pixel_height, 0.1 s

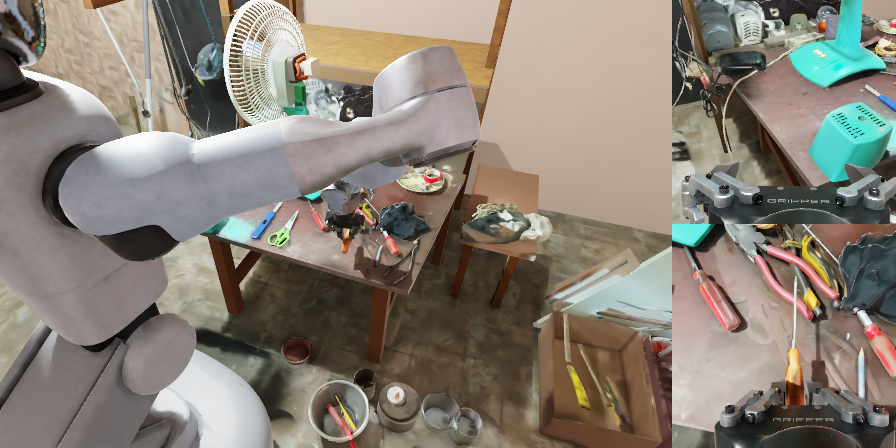R 28 710 780, 7 93 36, 98 0 -19, 19. L -550 629 898, 57 58 58, 70 2 -71, 103. Camera 766, 0 65 76, 100 0 0

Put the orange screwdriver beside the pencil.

R347242054500517500481
